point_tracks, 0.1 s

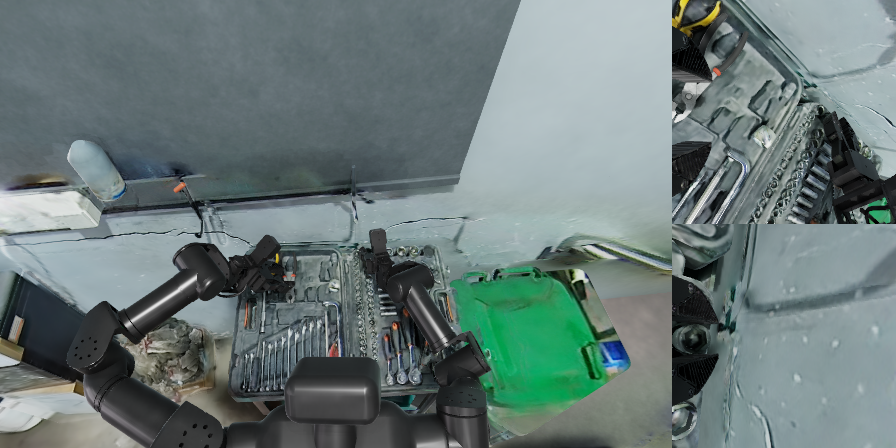R 116 93 1450, -15 -25 96, 98 -17 11, 27. L -155 163 1231, 48 16 86, 61 65 -46, 53. Camera 1469, -1 -57 -82
0: (376.5, 261.2, 1.335)
1: (362.0, 251.1, 1.448)
2: (374.6, 248.8, 1.453)
10: (259.7, 275.7, 1.127)
11: (291.8, 286.3, 1.214)
12: (278.6, 269.1, 1.248)

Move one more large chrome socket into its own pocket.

0: (376.2, 261.8, 1.337)
1: (363.2, 251.5, 1.450)
2: (372.8, 249.7, 1.454)
10: (259.8, 275.8, 1.127)
11: (291.9, 286.4, 1.214)
12: (278.7, 269.1, 1.248)
